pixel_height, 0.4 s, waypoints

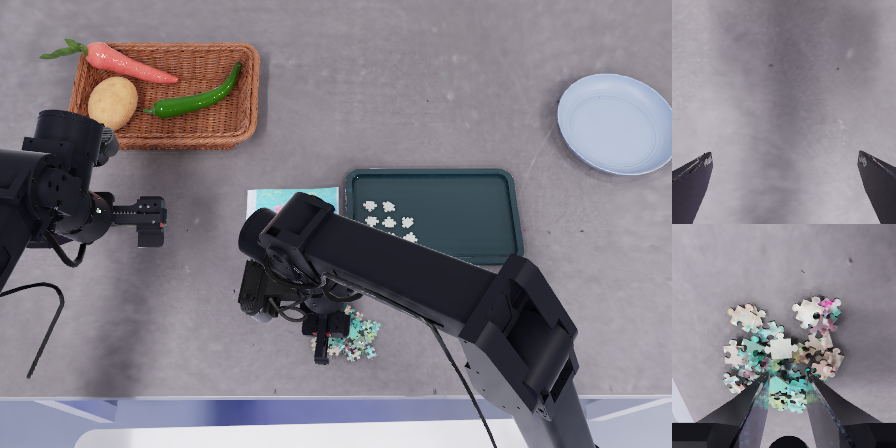R 15 809 225, 18 98 -11, 10 9 99, 22. L -275 709 308, 0 97 24, 100 0 1, 87. Camera 848, 1 91 41, 100 -1 0

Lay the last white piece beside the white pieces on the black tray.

R335319037497490488499 L113233139500500500501
